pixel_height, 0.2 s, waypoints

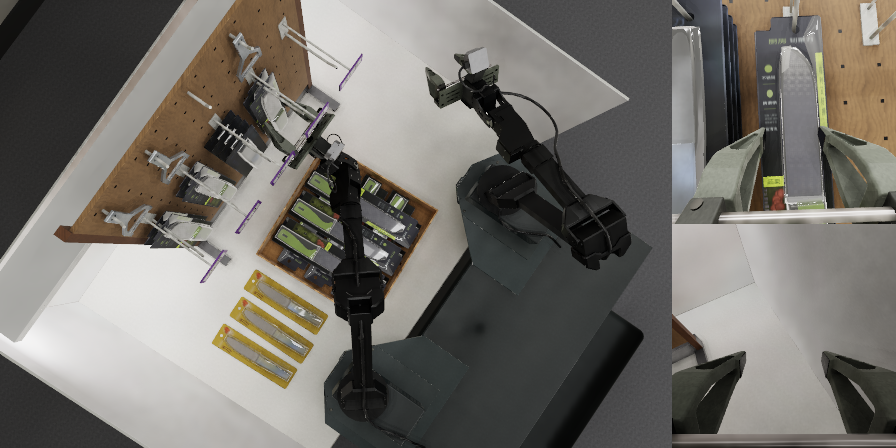R 249 1164 421, -41 56 72, 89 9 44, 68. L -123 1093 289, -72 -48 51, 57 2 82, 53. Camera 1436, 0 100 5, 100 0 0

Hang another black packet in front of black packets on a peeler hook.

R444066272500500500501 L293117345490505501501
